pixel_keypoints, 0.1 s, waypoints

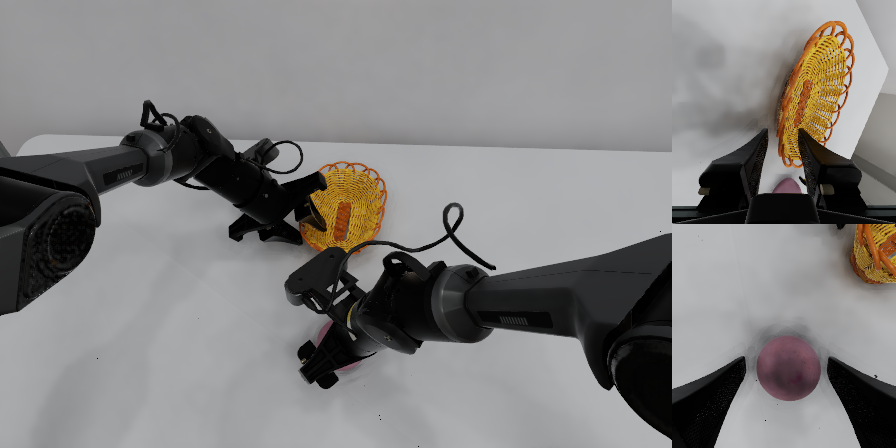R 9 149 652, -23 37 90, 75 -53 40, 89. L -42 8 749, 58 43 70, 80 -45 -39, 37. Camera 636, 0 -61 -79

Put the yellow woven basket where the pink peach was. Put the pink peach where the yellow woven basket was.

R534648499472717498538635501 L415447499488492498456521500
